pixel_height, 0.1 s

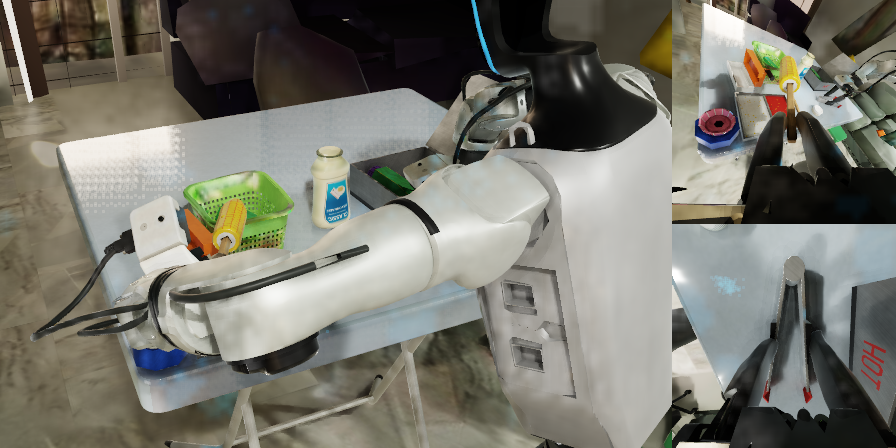R 171 548 970, -15 99 -6, -28 1 96, 43. L -127 435 688, 17 34 93, 90 -44 0, 9. Camera 571, 0 48 87, 100 0 0

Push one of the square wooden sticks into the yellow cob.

R457230021501503499498 L215268137500500500491
